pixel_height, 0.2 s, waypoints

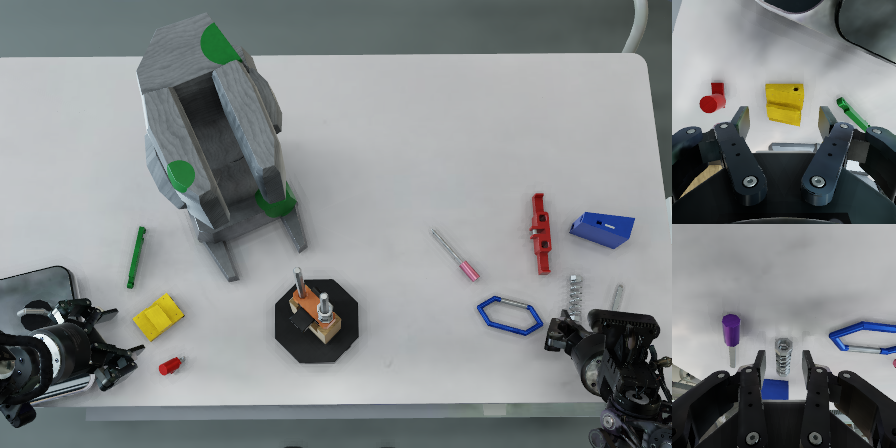R 376 1152 177, 6 82 57, -99 0 11, 41. L -317 1123 153, 39 87 31, -63 0 78, 66. Camera 1183, 0 96 28, 100 0 0

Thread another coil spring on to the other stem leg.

R577315019500500500459 L125333060500500500499
